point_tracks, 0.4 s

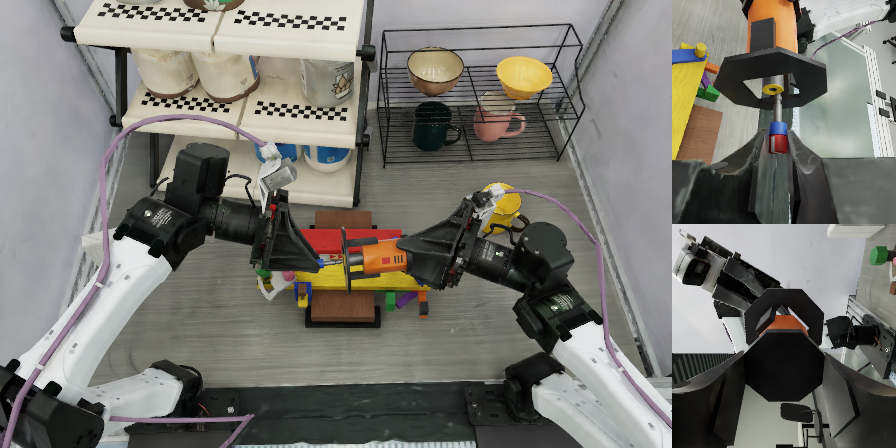R 105 42 748, -92 -33 23, 2 54 84, 58. L -35 50 731, 96 20 17, 7 45 -89, 14. Camera 953, -1 -53 -85
0: (483.1, 280.3, 0.720)
1: (407.8, 238.8, 0.715)
2: (402.6, 264.1, 0.780)
10: (231.2, 242.4, 0.710)
11: (312.7, 263.8, 0.716)
12: (312.2, 252.1, 0.746)

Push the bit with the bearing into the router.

0: (483.1, 280.4, 0.720)
1: (406.3, 245.8, 0.732)
2: (403.9, 258.0, 0.763)
10: (232.2, 243.0, 0.714)
11: (313.5, 260.7, 0.726)
12: (313.0, 253.6, 0.744)
